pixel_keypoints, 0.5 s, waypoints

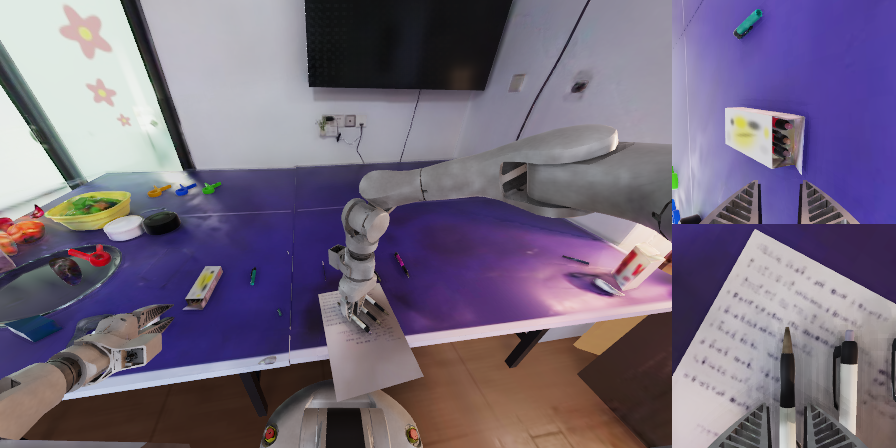R 48 264 676, -3 82 57, 75 -36 56, 23. L -455 241 615, -4 -2 100, 1 100 2, 26. Base. Camera 610, 1 -84 -55

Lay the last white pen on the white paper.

R524577451514628450527613459 L294667500332648500332619500 B500500500
